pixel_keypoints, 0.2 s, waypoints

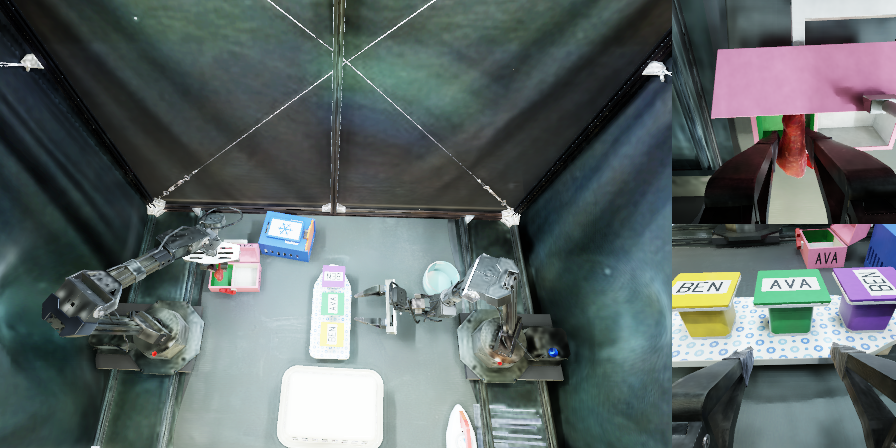R 64 241 1209, -98 4 17, 4 -89 45, 58. L -343 132 1234, -2 43 90, 100 0 2, 17. Camera 1255, 2 -43 -90

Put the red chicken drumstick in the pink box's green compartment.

R564623500522646498522603502 L375548512389570511382570511
